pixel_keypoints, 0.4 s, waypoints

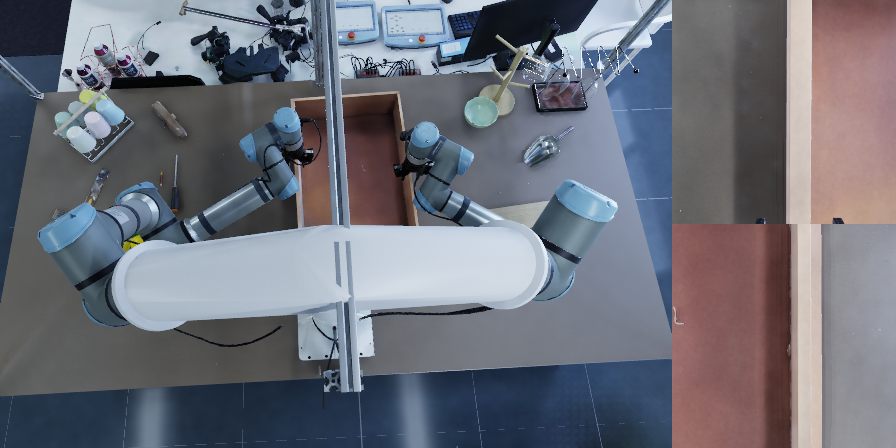R 265 -169 1604, 1 30 95, 100 -8 1, 50. L -144 -215 1620, 1 31 95, 100 -8 2, 49. Camera 1633, 0 -31 -95

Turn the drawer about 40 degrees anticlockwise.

R578414518562436517583434517 L458395518469416517453418517
